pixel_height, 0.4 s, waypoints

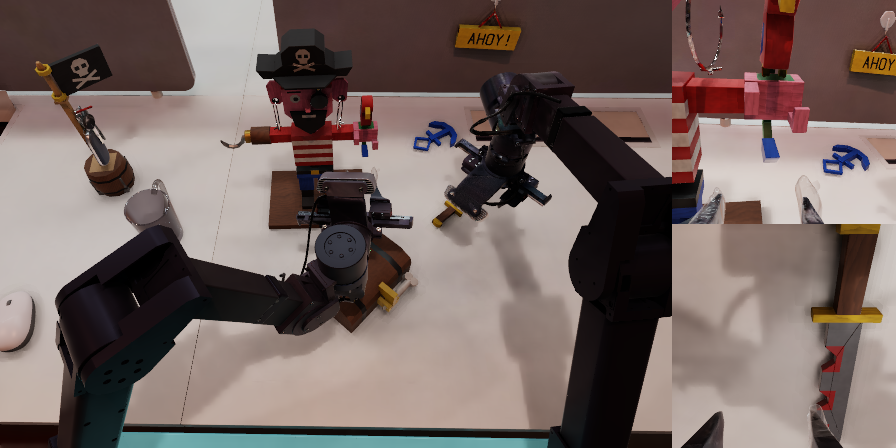R 270 624 464, 10 99 8, -66 1 75, 39. L 33 540 430, 14 1 99, 98 -12 -14, 36. Camera 690, -1 84 54, 100 1 0

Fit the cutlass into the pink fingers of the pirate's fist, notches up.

R475179062509501491501 L356190160497527483501
